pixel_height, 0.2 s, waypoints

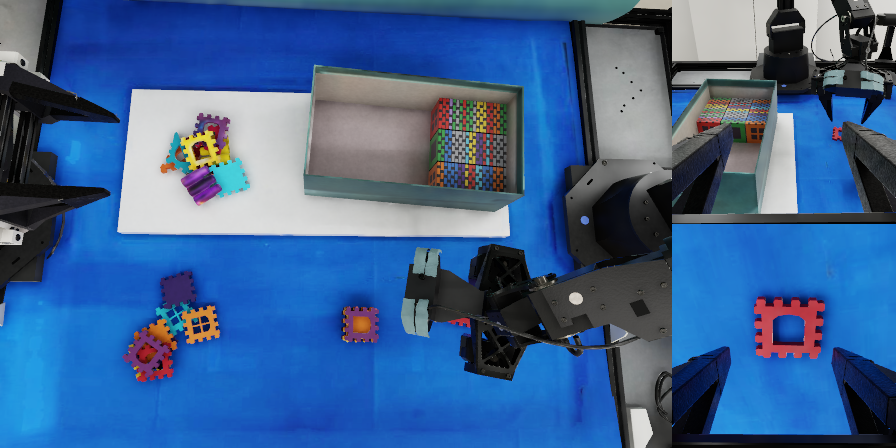R 218 602 0, -2 100 -2, 19 2 98, 58. L -178 358 129, 100 -2 -1, -2 -2 -100, 61. Camera 655, 6 98 20, 100 -6 0

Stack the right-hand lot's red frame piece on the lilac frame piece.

R474311047501499498501 L096152297500500500500
